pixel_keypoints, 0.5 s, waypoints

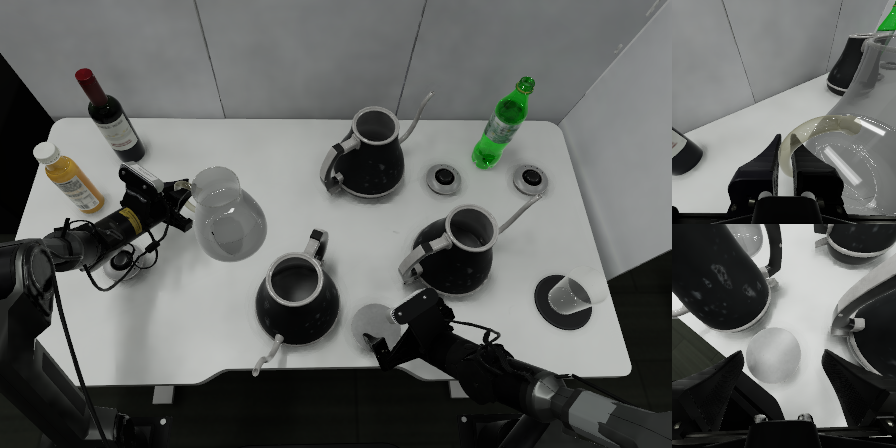R 99 172 782, -48 -11 87, 80 -47 38, 100. L -288 -71 865, 48 -50 72, 82 55 -17, 11. Camera 850, 4 -45 -89

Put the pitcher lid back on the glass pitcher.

R592682494519684491567608489 L303495504357456507349447504
